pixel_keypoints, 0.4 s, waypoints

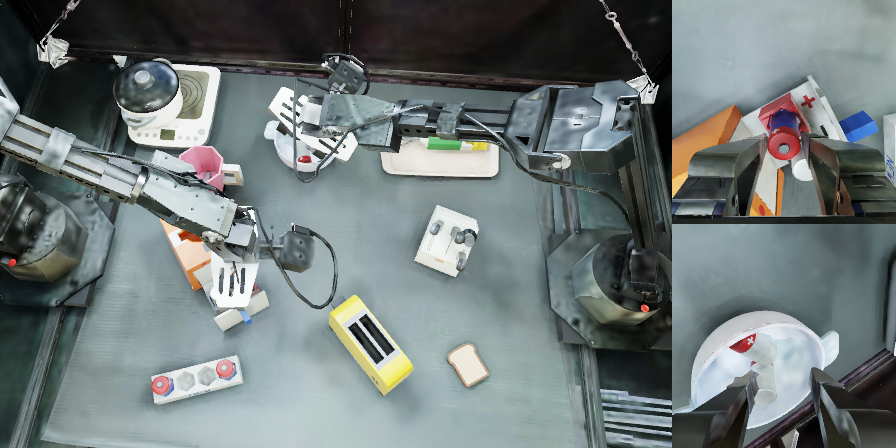R -66 -153 951, -28 -2 96, -80 -54 -24, 37. L -152 84 847, -2 42 91, 2 91 -41, 26. Camera 877, 2 -41 -91

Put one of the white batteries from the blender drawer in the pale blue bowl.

R479357500477387500448356499 L392543514404592519405574506
